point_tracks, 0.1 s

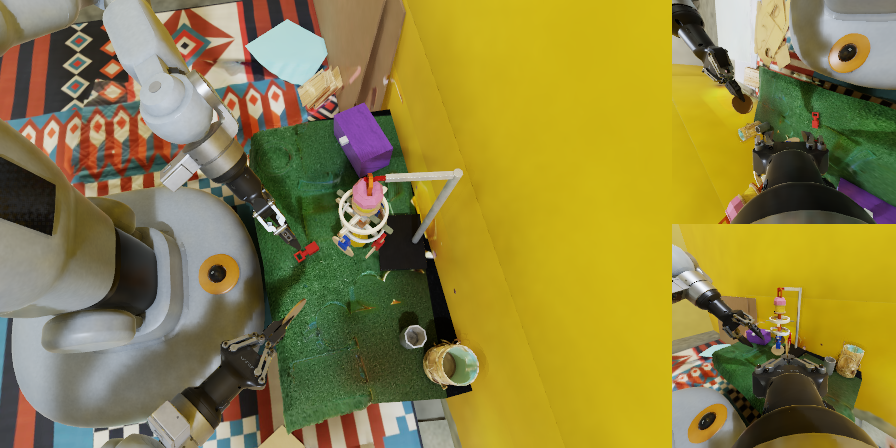R -79 160 642, 61 -55 57, 76 61 -23, 2. L -82 25 720, 50 65 57, -36 -44 82, 67. Camera 848, 0 -35 -94
0: (234.9, 373.5, 0.574)
1: (284.3, 314.2, 0.645)
2: (293.8, 322.9, 0.640)
10: (252.8, 193.2, 0.652)
11: (286.6, 227.2, 0.756)
12: (299.1, 248.7, 0.684)

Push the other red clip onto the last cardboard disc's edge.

0: (234.7, 373.3, 0.574)
1: (284.6, 314.4, 0.645)
2: (293.3, 322.3, 0.640)
10: (270.1, 199.4, 0.651)
11: (290.2, 223.9, 0.771)
12: (309.1, 252.0, 0.711)
